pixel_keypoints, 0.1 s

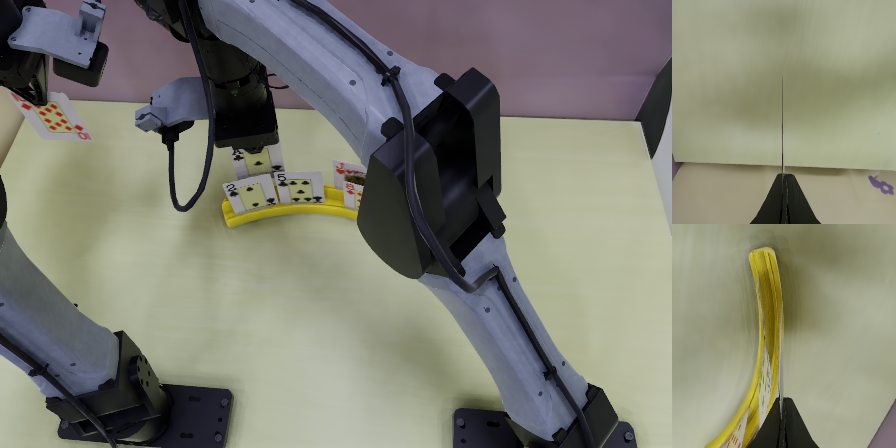R -101 -96 576, 0 42 91, -18 -89 42, 1. L -334 -145 527, -8 46 88, 0 89 -46, 1. Camera 611, -4 -46 -89

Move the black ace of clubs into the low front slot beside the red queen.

R405226345417351386416333381 L143166500201316502205299498
